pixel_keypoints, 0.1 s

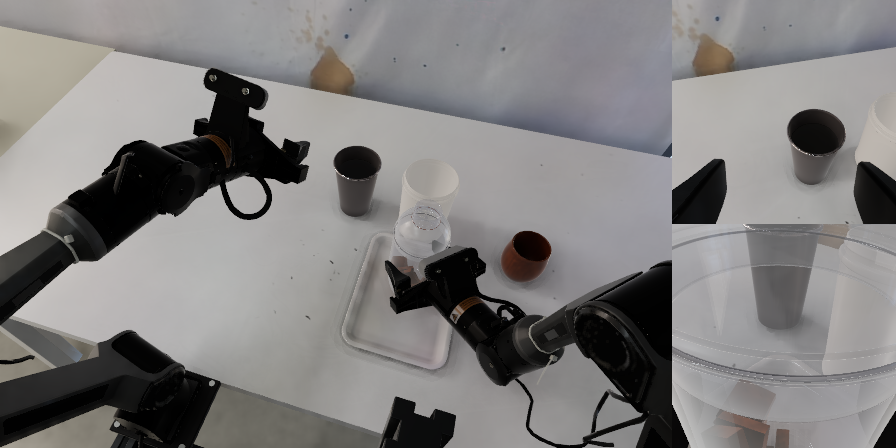R 130 57 762, -42 -51 75, 90 -35 27, 84. L -79 -117 636, 44 -32 84, 86 43 -28, 70. Camera 727, 0 -60 -80

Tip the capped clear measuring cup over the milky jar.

R621627512553574513599544510 L388400500472394499417355501
